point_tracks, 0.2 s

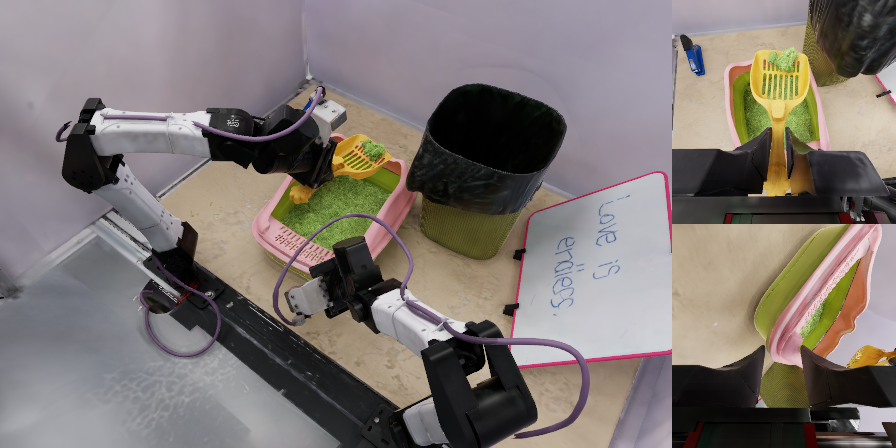R 20 96 1009, -34 -5 94, -34 -93 -17, 52. L -21 -106 984, 59 -13 80, 72 54 -44, 22. Camera 938, 0 -63 -78
0: (369.6, 279.9, 0.896)
1: (351.9, 286.9, 1.015)
2: (340.0, 254.8, 1.003)
10: (285.2, 173.9, 0.888)
11: (332.9, 176.3, 0.975)
12: (318.1, 166.0, 0.993)

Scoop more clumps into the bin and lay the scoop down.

0: (369.7, 279.9, 0.896)
1: (351.5, 285.5, 1.014)
2: (340.6, 256.3, 1.003)
10: (274.0, 160.2, 0.857)
11: (324.2, 162.7, 0.942)
12: (317.6, 157.1, 0.952)
